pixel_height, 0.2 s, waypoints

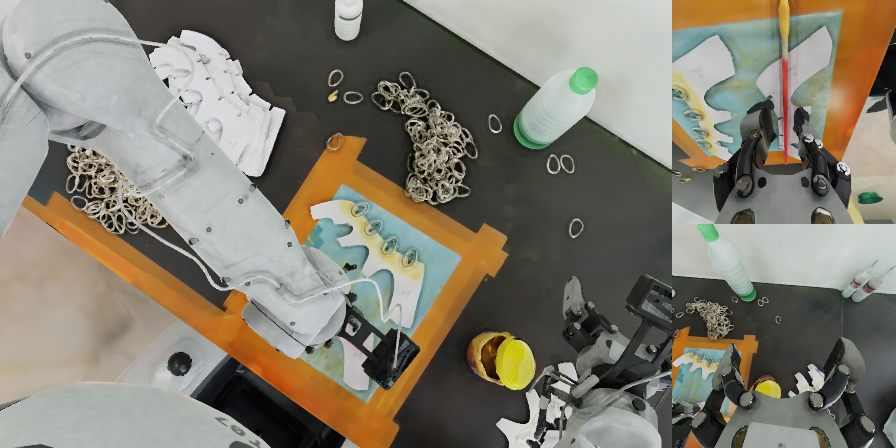R 327 716 20, 38 57 72, 88 0 -47, 120. L -1 898 -7, 16 98 -12, -62 1 -78, 25. Camera 927, 0 99 15, 100 0 0

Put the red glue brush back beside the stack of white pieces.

L334327021500500500501
